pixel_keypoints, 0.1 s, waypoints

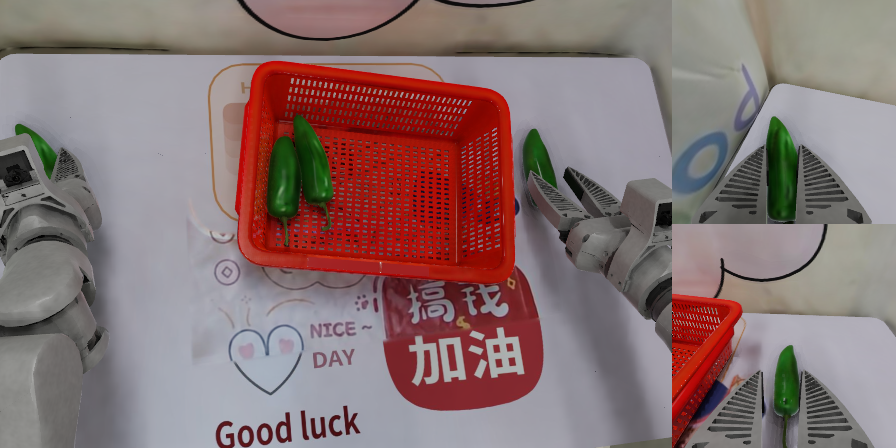R 301 -61 848, -24 -57 78, 97 -12 22, 48. L -362 -74 760, -40 -44 80, 91 -34 26, 39. Camera 799, 18 -25 -95

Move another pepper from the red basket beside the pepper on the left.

R766509499692438500738431501 L213471503235402502190422504
